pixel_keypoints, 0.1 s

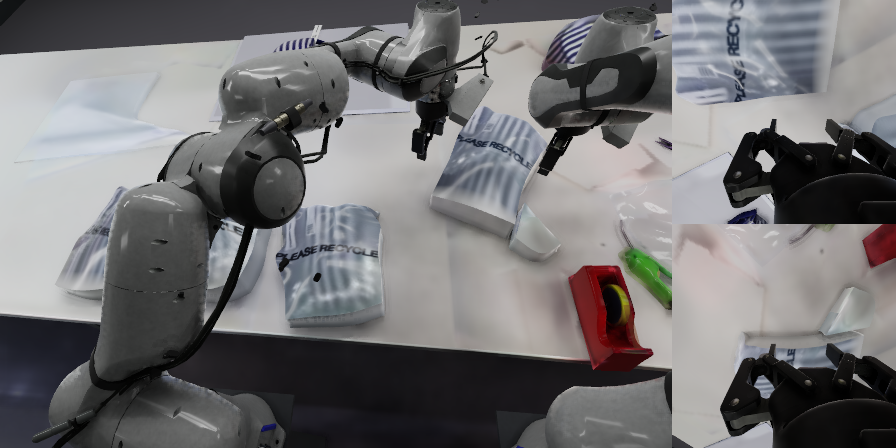R 499 -148 851, 15 50 85, -60 73 -33, 88. L 235 -193 914, 18 54 82, -55 75 -37, 88. Camera 838, -13 -52 -84

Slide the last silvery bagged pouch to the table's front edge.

R739346501725382501708428498 L601326518591404516605363516
